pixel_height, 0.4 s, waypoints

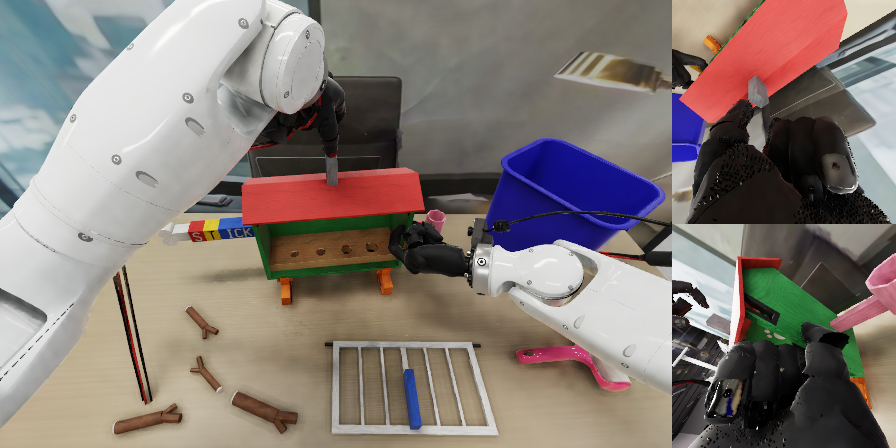R 135 453 419, -10 26 96, 99 0 11, 5, tips -12 -145 197, -11 -152 190, -21 -125 110, -6 -125 109, 8 -117 98. L -16 269 438, 27 96 2, -11 1 99, 38, tips -21 119 207, -8 166 201, -19 123 108, -9 124 94, 8 116 92. Camera 612, 0 72 69, 100 0 0

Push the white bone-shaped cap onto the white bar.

R405230157499500499504t497502501i499498501 L327141343499500499503t501501500i500500500r500500500
